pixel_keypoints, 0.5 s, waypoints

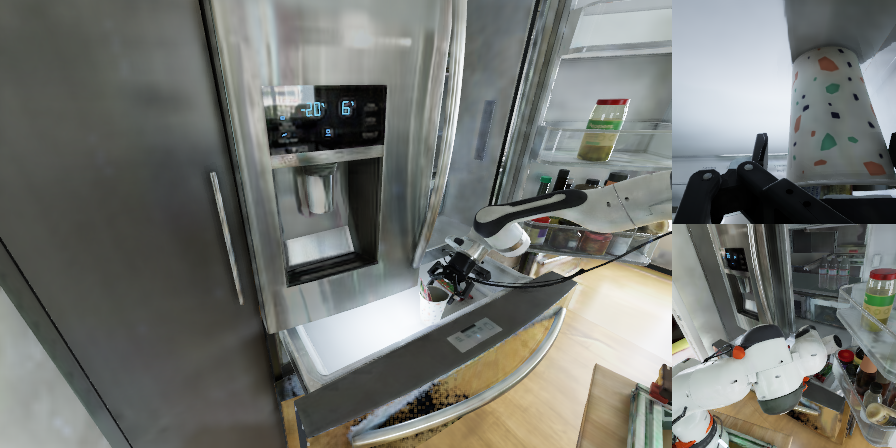R 335 241 903, -63 78 -2, 47 36 -81, 88. Camera 499, -2 -90 -43

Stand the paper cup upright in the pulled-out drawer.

R622566499587593503613624494
